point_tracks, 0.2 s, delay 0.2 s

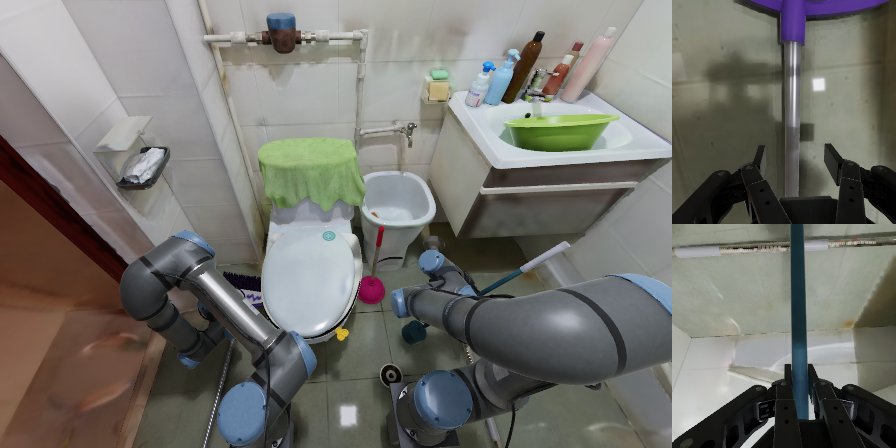R 501 254 986, 72 47 51, 2 -75 66, 17. L -488 504 1297, 0 66 75, 100 1 -1, 63. Camera 1369, 0 -67 -74
0: (461.7, 283.9, 0.925)
1: (480.3, 301.1, 0.973)
2: (476.9, 291.4, 0.998)
10: (222.7, 322.5, 1.207)
11: (239.5, 333.0, 1.297)
12: (221.7, 332.7, 1.298)

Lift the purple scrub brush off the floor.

0: (461.7, 283.9, 0.925)
1: (479.5, 298.8, 0.979)
2: (477.7, 293.6, 0.992)
10: (226.1, 326.8, 1.244)
11: (242.3, 336.7, 1.333)
12: (224.9, 336.5, 1.334)
